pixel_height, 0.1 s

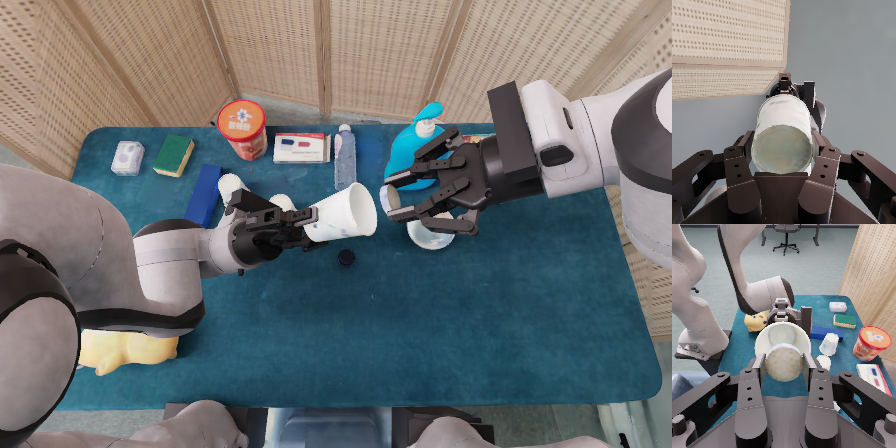R 82 415 201, -82 57 -1, -2 0 100, 37. L -20 488 195, 82 -57 1, -57 -82 0, 55. Camera 849, 0 93 37, 100 0 0

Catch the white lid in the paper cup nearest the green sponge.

R401197434500500500490 L322221360500500499501
